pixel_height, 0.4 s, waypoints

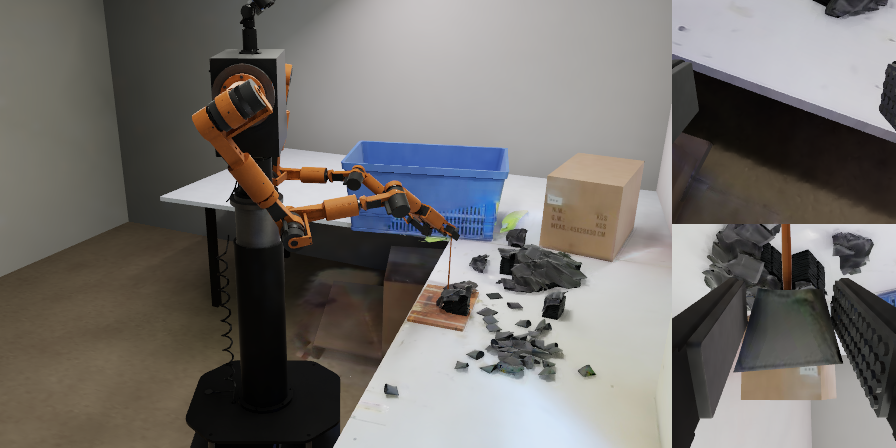R 363 735 1922, 61 62 49, -62 -1 78, 38. L 324 849 2299, 75 66 2, 2 0 -100, 73. Base. Camera 987, 0 34 94, 100 0 0

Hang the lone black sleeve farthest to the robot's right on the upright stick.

R451237242500500499496 L422227138500500500500 B500500500
